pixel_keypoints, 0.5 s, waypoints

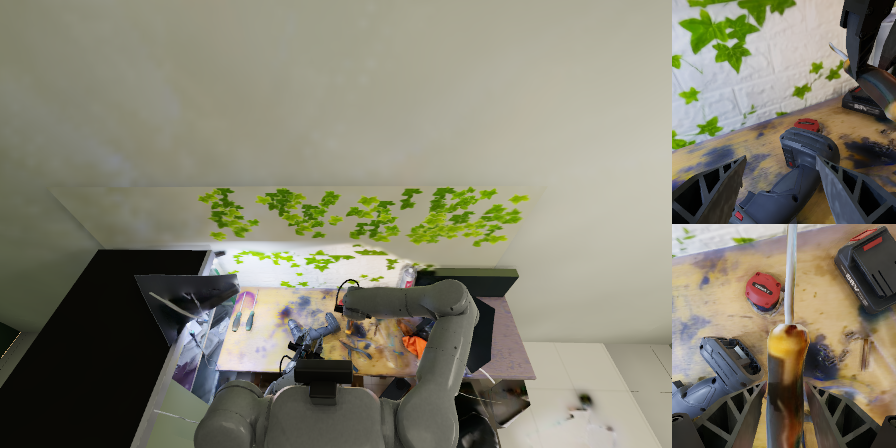R 63 367 1184, 0 45 89, 98 18 -9, 27. L -81 434 1156, 33 -48 82, 92 36 -16, 49. Camera 1277, -3 -67 -74

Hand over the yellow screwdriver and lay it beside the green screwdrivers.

R490625495489623502493627504 L467705500488672500470659501
